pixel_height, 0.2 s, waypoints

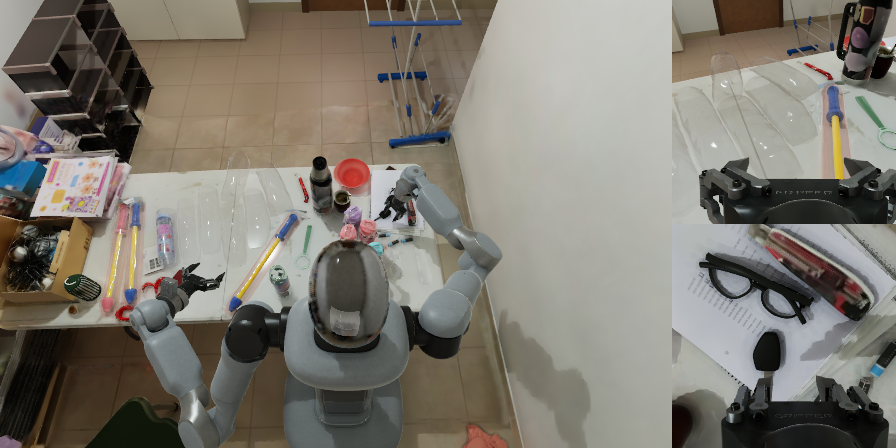R 214 1340 768, -15 99 4, 62 13 -78, 47. L -457 1213 488, 29 58 76, 93 0 -36, 102. Camera 1410, -1 88 48, 100 1 0

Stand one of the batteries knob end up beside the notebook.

R393223066497511505490
